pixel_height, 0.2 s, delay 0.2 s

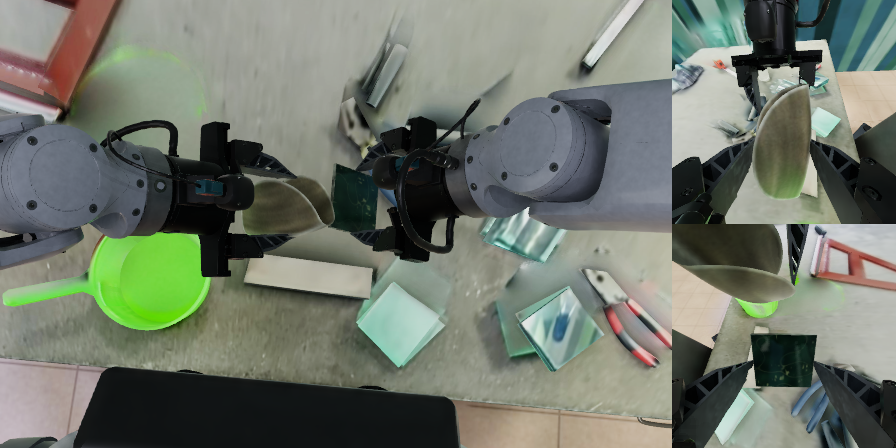R 27 749 174, -63 78 5, 9 0 100, 68. L -52 709 159, 71 70 10, 3 11 -99, 57. Camera 903, 0 98 19, 100 0 0

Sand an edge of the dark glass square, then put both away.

R362201155500500500459 L286207194500500500459
